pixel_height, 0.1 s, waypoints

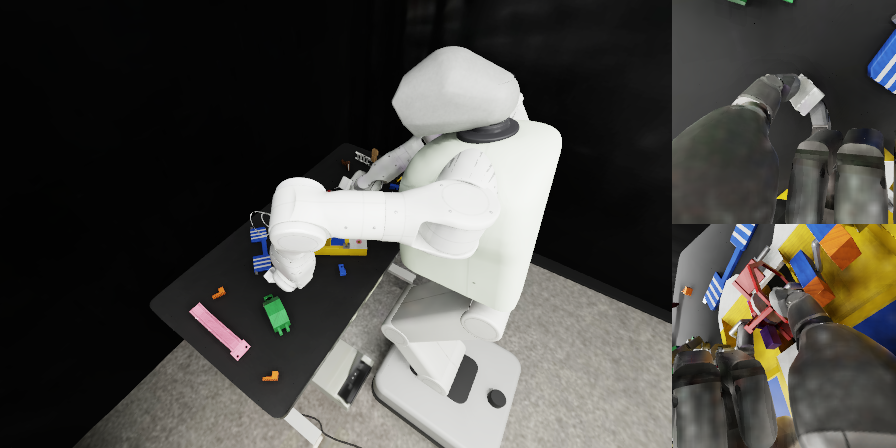R -55 852 813, -97 25 2, 3 3 100, 30, tips -46 -77 197, -45 -117 199, -24 -79 96, -4 -83 91, 16 -88 80. L -176 898 572, -50 87 0, -3 -1 100, 19, tips -42 80 195, -42 107 195, -25 76 100, -5 79 94, 14 83 85. Camera 935, 0 74 67, 100 0 0

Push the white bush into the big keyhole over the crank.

R322217083500500500485t500500500i500500500r500500500l500500500 L286276037500499501481t503505497i502495498
